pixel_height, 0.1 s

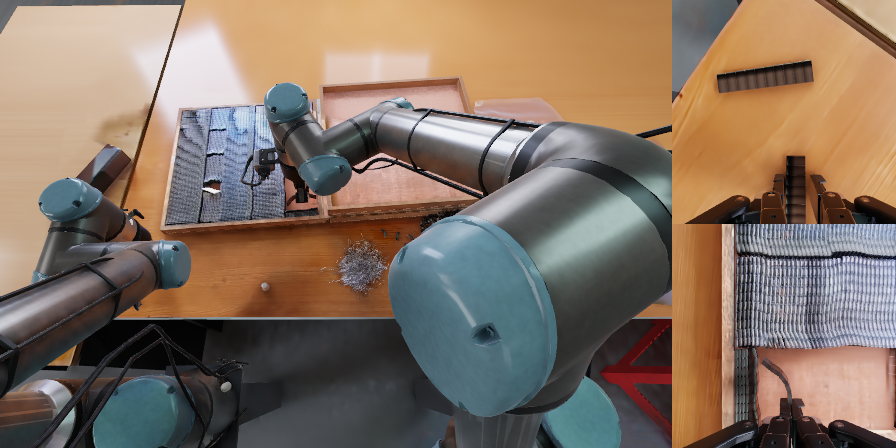R -89 739 419, 0 100 0, -7 0 100, 4. L -430 774 258, 0 100 0, -57 0 82, 25. Camera 787, -1 91 42, 100 2 0

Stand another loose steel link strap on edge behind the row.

R304196041500500500497 L161261015500500500500
